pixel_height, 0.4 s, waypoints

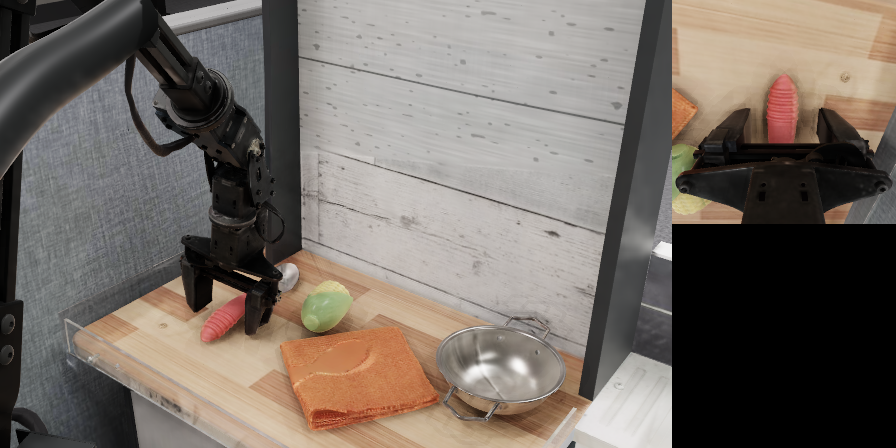R -96 383 596, -10 99 6, -87 -12 48, 55. Camera 403, 0 45 89, 100 0 0

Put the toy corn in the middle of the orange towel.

R271267060494498486501
